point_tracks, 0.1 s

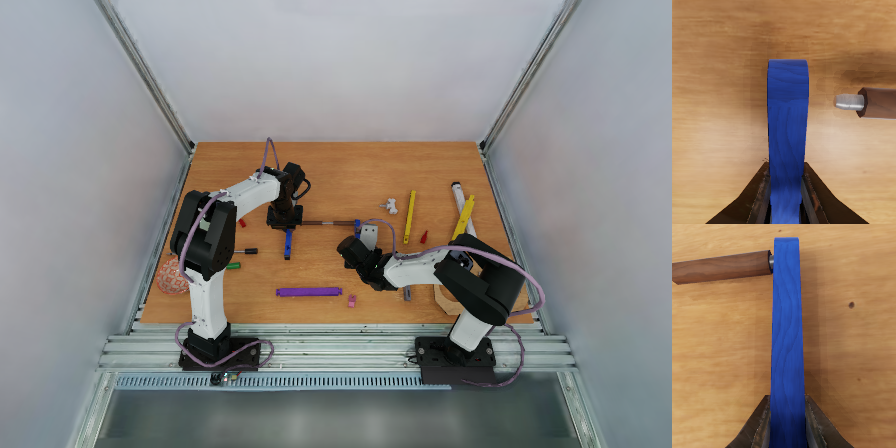R 68 76 920, -10 -25 96, 99 8 12, 14. L -148 17 940, 0 50 86, 100 -1 0, 14. Camera 858, 0 -51 -86
0: (365.6, 263.2, 0.805)
1: (352.7, 248.2, 0.918)
2: (363.4, 249.0, 0.922)
10: (283.0, 208.4, 0.836)
11: (294.4, 229.2, 0.940)
12: (283.7, 229.3, 0.940)

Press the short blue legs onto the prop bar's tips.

0: (365.6, 263.2, 0.805)
1: (354.9, 248.3, 0.919)
2: (361.3, 248.8, 0.921)
10: (286.8, 208.7, 0.836)
11: (295.5, 229.8, 0.939)
12: (289.2, 229.8, 0.939)
